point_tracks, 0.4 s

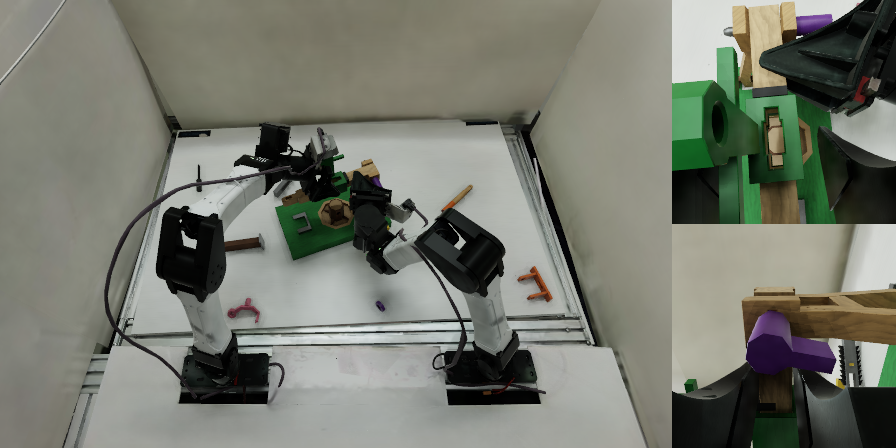R 60 -118 1007, 14 -85 51, 5 52 85, 24. L -9 -109 980, 87 0 49, 29 81 -50, 62. Camera 964, -3 -53 -85
0: (353.6, 217.5, 0.945)
1: (359.1, 173.1, 0.988)
2: (359.1, 183.7, 1.026)
10: (287.9, 178.2, 0.921)
11: (337.1, 193.4, 0.960)
12: (327.9, 168.7, 1.001)

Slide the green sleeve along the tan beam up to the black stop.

0: (355.3, 216.4, 0.948)
1: (361.8, 175.1, 1.000)
2: (361.7, 179.9, 1.017)
10: (274.4, 179.6, 0.905)
11: (324.0, 195.9, 0.949)
12: (313.9, 172.2, 0.993)
